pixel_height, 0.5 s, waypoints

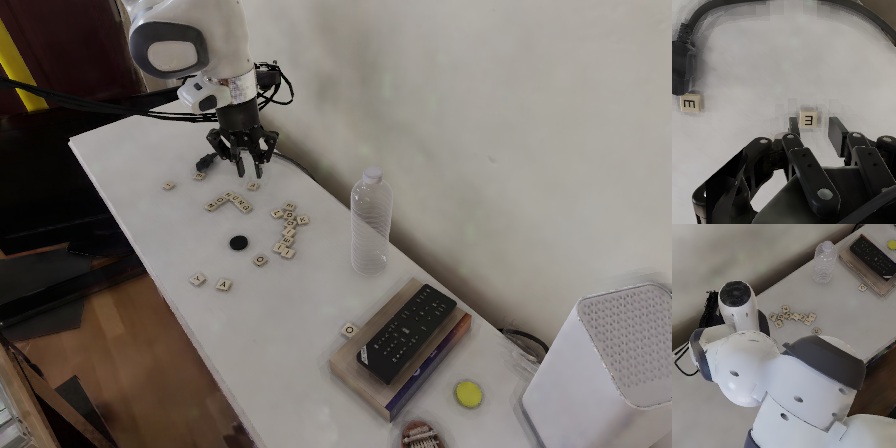R -186 535 698, 0 100 0, 99 0 -13, 34. Camera 575, -2 70 71, 100 3 0

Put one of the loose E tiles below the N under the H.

R253182013500500500499
